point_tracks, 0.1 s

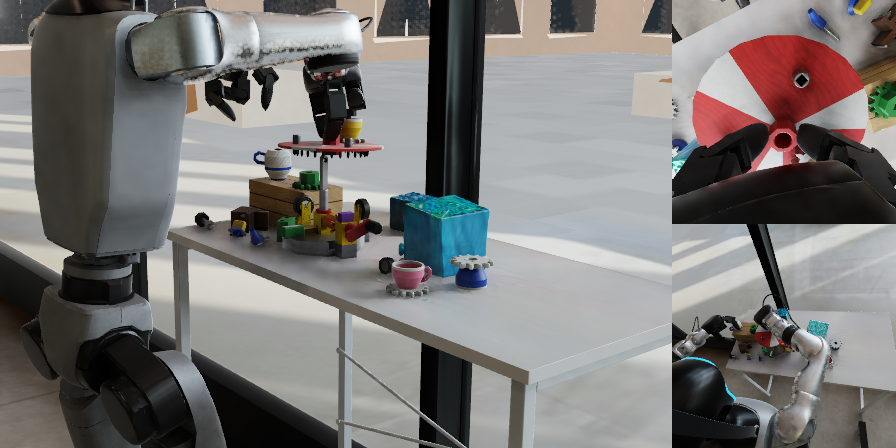R -9 -136 1447, -2 98 20, -25 -20 95, 23, tips -25 64 124, -24 93 117, -53 38 50. L -137 -182 1521, 35 89 -30, 93 -31 17, 45, tips 23 55 123, 26 106 126, 50 39 48. Camera 372, 1 -97 -22
0: (331.7, 54.5, 1.423)
1: (333.6, 136.3, 1.427)
2: (326.6, 133.1, 1.468)
3: (-0.025, 0.064, 0.124)
4: (-0.024, 0.093, 0.117)
5: (-0.053, 0.038, 0.050)
10: (226.3, 47.5, 1.556)
11: (269.5, 104.1, 1.526)
12: (230.8, 116.1, 1.516)
13: (0.023, 0.055, 0.123)
14: (0.026, 0.106, 0.126)
15: (0.050, 0.039, 0.048)

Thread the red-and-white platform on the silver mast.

0: (321.3, 51.2, 1.429)
1: (322.8, 131.4, 1.452)
2: (319.3, 129.2, 1.471)
10: (226.3, 47.5, 1.556)
11: (271.5, 103.5, 1.527)
12: (228.7, 116.8, 1.515)
13: (0.023, 0.056, 0.123)
